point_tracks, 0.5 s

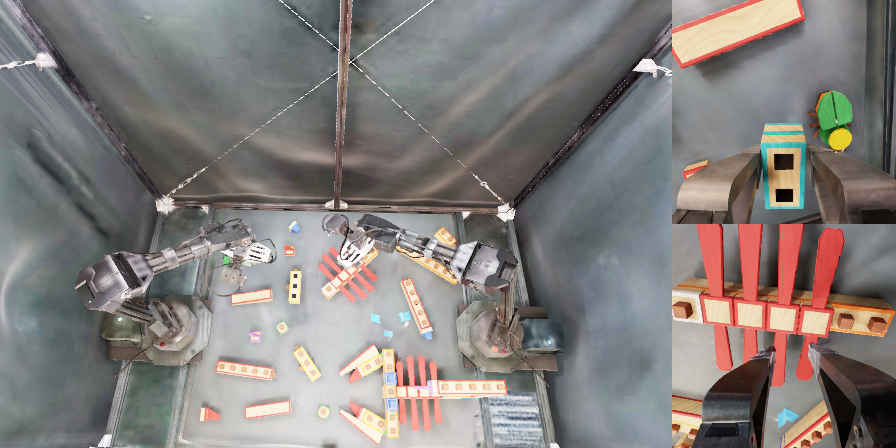R 60 113 1206, -8 51 86, 65 -62 43, 23. L -271 104 1212, -15 38 91, -96 -28 -4, 31. Camera 1235, 2 -43 -90
0: (361.2, 242.8, 1.103)
1: (351.3, 266.0, 1.197)
2: (360.4, 256.5, 1.215)
10: (244.7, 245.1, 1.102)
11: (239.1, 255.8, 1.211)
12: (255.3, 260.4, 1.213)

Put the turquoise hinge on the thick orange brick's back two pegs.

0: (360.0, 233.6, 1.082)
1: (342.7, 269.7, 1.135)
2: (352.6, 254.0, 1.189)
10: (245.8, 247.7, 1.093)
11: (234.9, 248.7, 1.198)
12: (241.5, 250.1, 1.206)
